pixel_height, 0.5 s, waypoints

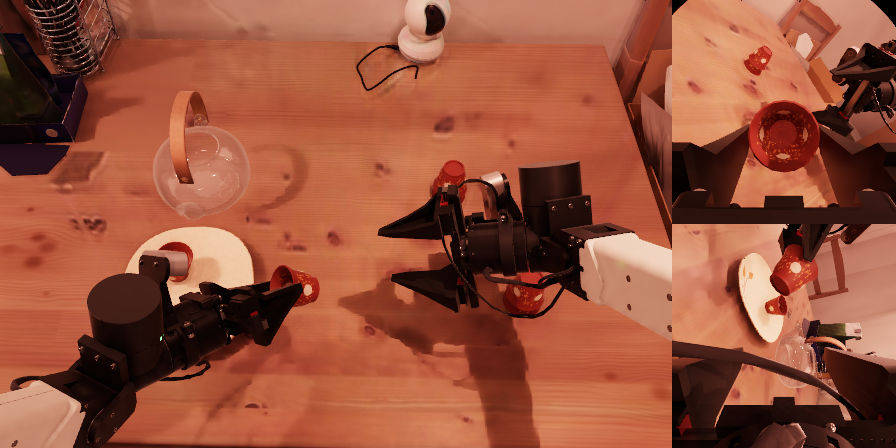R 64 613 386, -94 31 12, -26 -92 31, 69. L -68 614 341, 76 28 59, 59 -67 -45, 51. Camera 769, -1 82 58, 100 1 0

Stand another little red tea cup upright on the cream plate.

R427216122528489437501 L243282120475483547486
